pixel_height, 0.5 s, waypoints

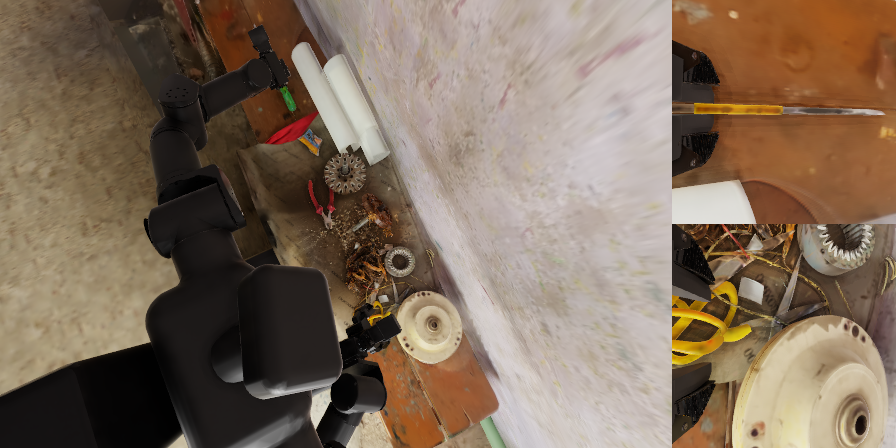R 129 1103 -81, 42 87 24, 50 0 -87, 56. L -203 1108 742, -11 86 50, 90 -13 41, 10. Camera 1130, 0 98 19, 100 0 0

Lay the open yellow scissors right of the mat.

R379320022500500501444 L278077018500500501519
